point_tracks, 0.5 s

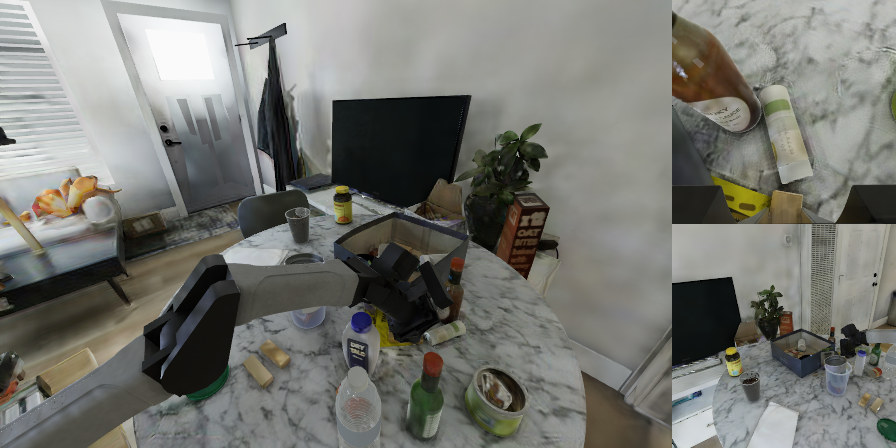R 173 250 571, 71 55 44, 6 58 -81, 24. Camera 511, -5 -89 -45
0: (378.6, 313.4, 0.518)
1: (409.4, 325.3, 0.589)
2: (415.3, 343.4, 0.553)

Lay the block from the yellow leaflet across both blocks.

0: (377.9, 312.9, 0.517)
1: (410.0, 329.9, 0.579)
2: (412.6, 338.1, 0.562)
